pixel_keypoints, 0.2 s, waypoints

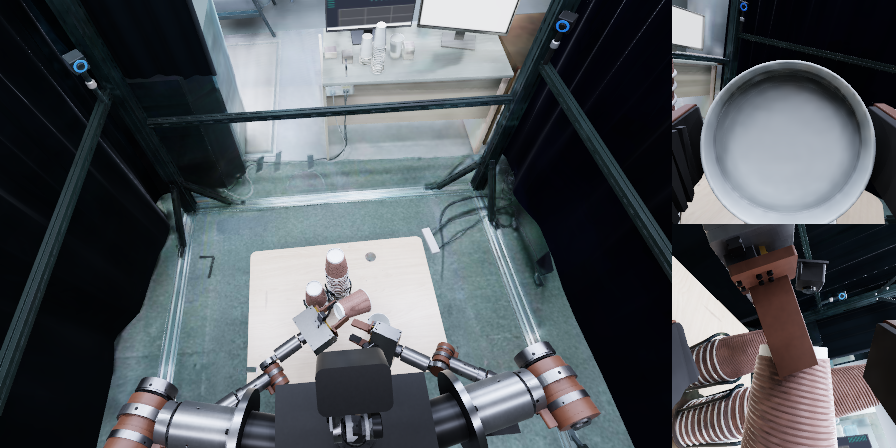R 62 351 1221, -89 -32 33, 6 -79 -61, 72. L 10 300 1270, 81 -53 24, 54 55 -64, 65. Camera 1514, -3 -53 -85

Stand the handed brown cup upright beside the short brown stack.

R552681502517672504519643499 L474666509508646505496623501
